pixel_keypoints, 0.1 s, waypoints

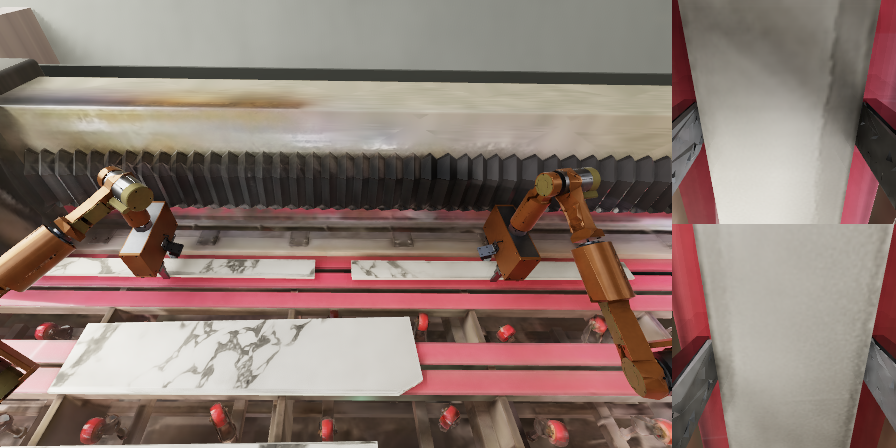R 392 111 810, -1 66 75, -1 -75 66, 50. L -419 104 804, -2 66 75, 2 75 -66, 50. Base. Camera 651, 1 -74 -67

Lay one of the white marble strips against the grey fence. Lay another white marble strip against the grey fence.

R673523508654573524651559490 L316517509334569526337556490 B500500500
